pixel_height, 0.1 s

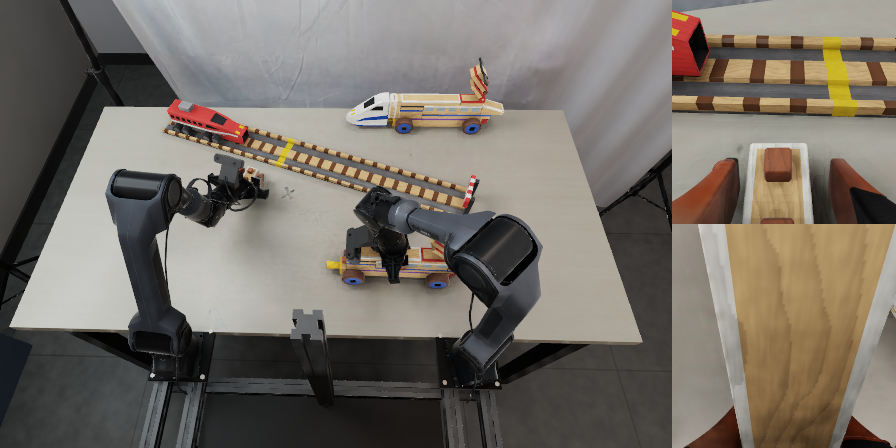R 126 829 390, 30 95 -1, 5 0 100, 31. L -242 877 663, 30 49 82, 94 0 -34, 51. Camera 903, -1 86 50, 100 2 0

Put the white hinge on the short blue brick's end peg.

R402259072500497498486 L251174025499498500498
